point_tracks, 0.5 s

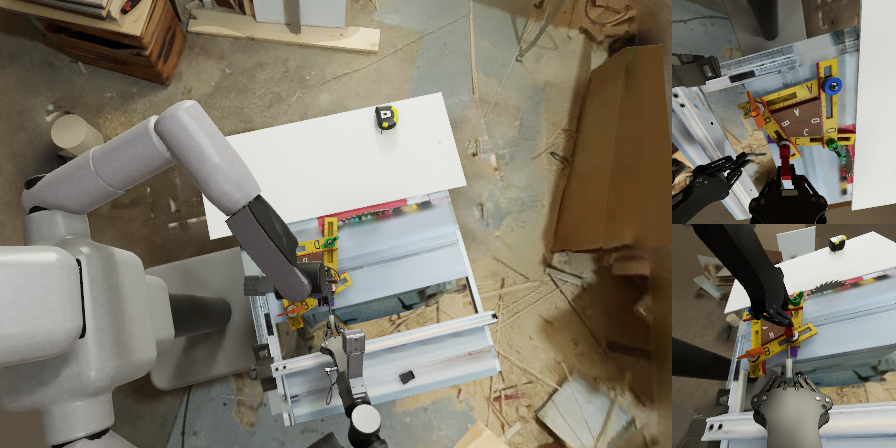R -8 250 1046, -25 -60 76, 96 -6 28, 11. L -14 153 1026, 21 18 96, -1 -98 19, 16. Camera 1135, 0 -19 -98
0: (346.1, 367.7, 0.955)
1: (326.8, 326.6, 1.042)
2: (339.0, 325.1, 1.050)
10: (317.7, 285.3, 0.911)
11: (330.3, 280.1, 1.030)
12: (330.4, 295.1, 1.023)

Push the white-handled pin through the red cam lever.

0: (345.2, 366.0, 0.956)
1: (328.8, 324.6, 1.045)
2: (336.6, 323.9, 1.051)
10: (317.7, 285.7, 0.915)
11: (330.3, 283.8, 1.032)
12: (330.4, 292.2, 1.028)
